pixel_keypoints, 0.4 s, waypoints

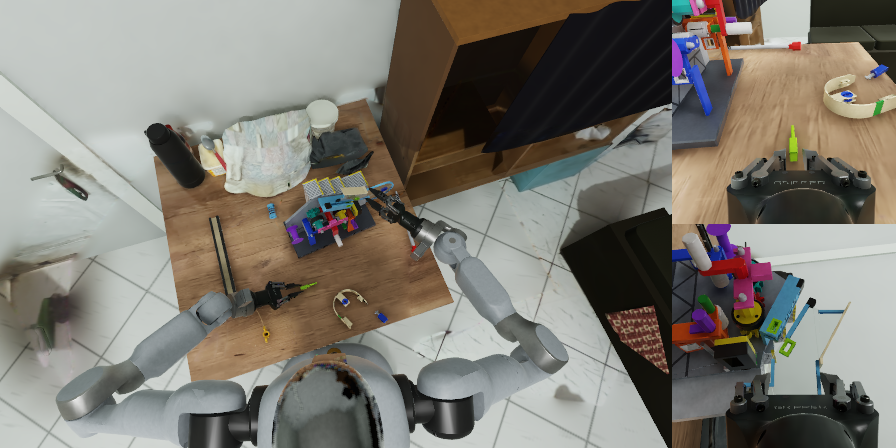R 105 -91 1155, -81 -56 16, 10 -40 -91, 60. L -121 219 1250, 80 -11 59, 35 88 -31, 20. Camera 1264, -1 -36 -93

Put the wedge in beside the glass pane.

R565489500532462484534453516 L437606507471605506466585508
